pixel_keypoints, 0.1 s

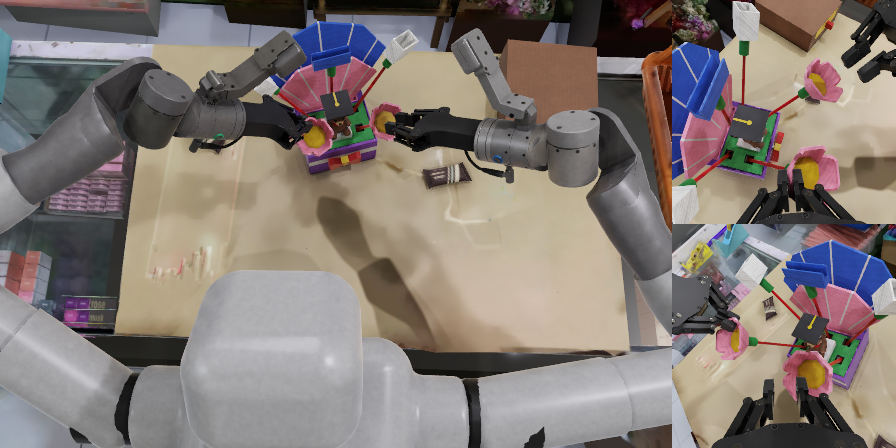R 90 -147 851, -76 -23 61, 61 -57 55, 21. L -46 -150 874, 65 -7 75, 52 76 -38, 5. Camera 1040, -1 -31 -95

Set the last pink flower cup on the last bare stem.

R634367500552361499569340501 L410344514473360513467346511
